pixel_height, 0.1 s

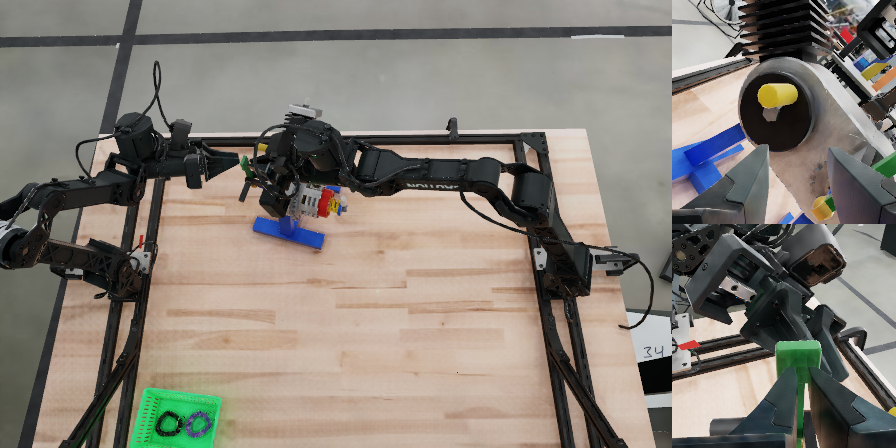R -175 807 454, -91 32 26, 28 0 96, 5. L -235 868 501, 97 17 17, 24 -68 -69, 26. Camera 1053, -2 92 38, 100 3 0

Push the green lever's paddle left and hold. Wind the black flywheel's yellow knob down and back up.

R255165247500500500499 L237156184453491488501
